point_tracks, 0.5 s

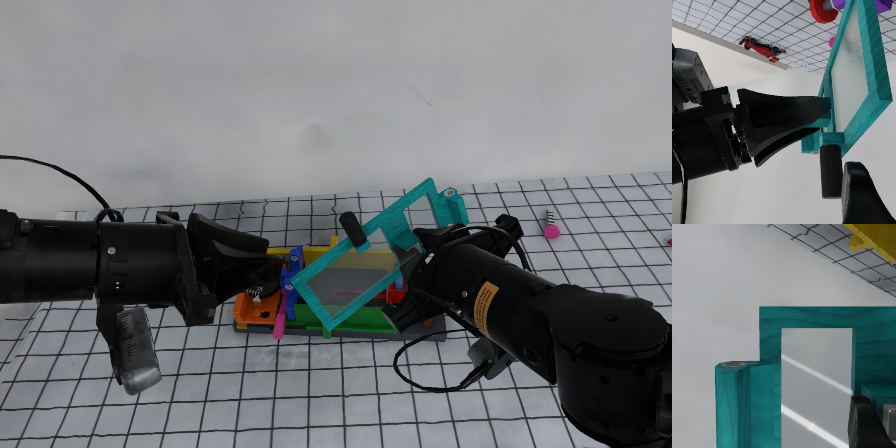R 81 26 434, -34 -25 91, -80 58 -14, 22. L -68 33 378, 83 4 55, -48 -45 76, 28. Camera 577, -4 -69 -72
0: (491.5, 296.2, 0.325)
1: (428.7, 237.4, 0.436)
2: (397.7, 261.2, 0.431)
10: (111.4, 261.3, 0.311)
11: (252.2, 247.2, 0.396)
12: (270.3, 274.2, 0.359)

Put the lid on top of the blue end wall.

0: (489.8, 297.9, 0.325)
1: (418.0, 245.2, 0.435)
2: (403.3, 256.9, 0.432)
10: (111.6, 261.3, 0.311)
11: (252.4, 247.7, 0.395)
12: (270.2, 274.2, 0.360)
